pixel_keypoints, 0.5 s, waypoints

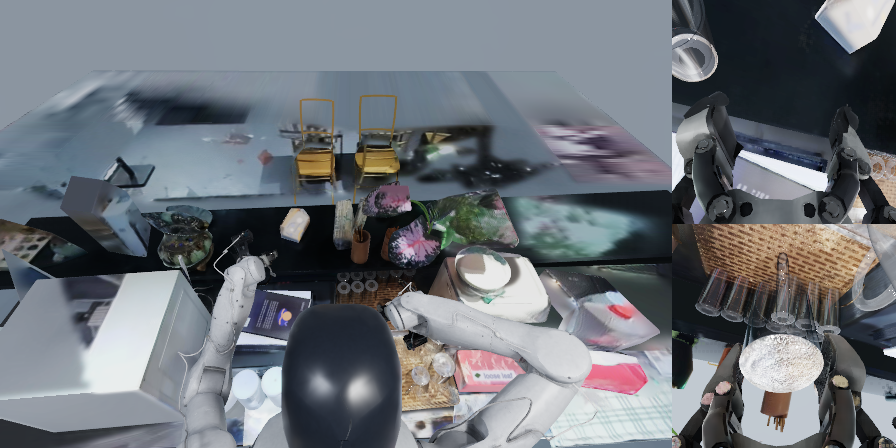R 187 291 1025, -1 27 96, -92 38 -12, 63. L -268 128 1136, 0 -9 100, 91 -41 -4, 82. Camera 1196, -1 -68 -73

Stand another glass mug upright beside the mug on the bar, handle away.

R549624525540597519533610527 L435550502465535484442563505
